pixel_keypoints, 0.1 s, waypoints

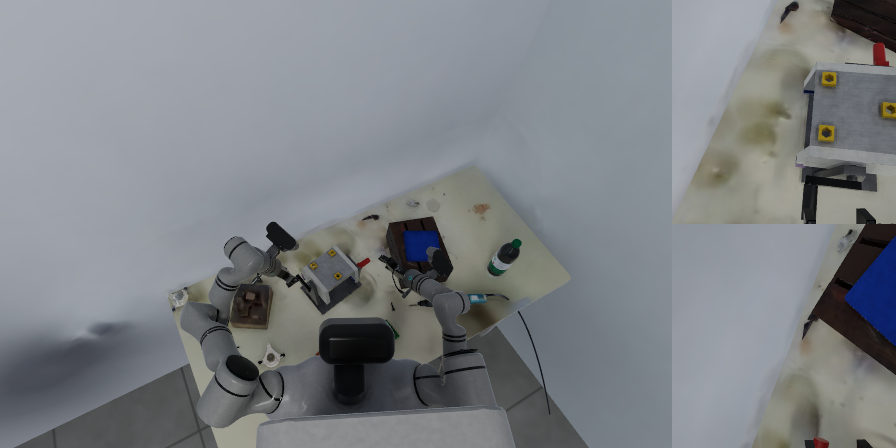R 164 129 1252, -42 -23 88, 57 69 45, 39. L -147 154 1172, 21 27 94, 72 61 -34, 40. Camera 1287, 2 -54 -84

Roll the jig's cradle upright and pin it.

R568576504542551505548567500 L444564499463586498452569497
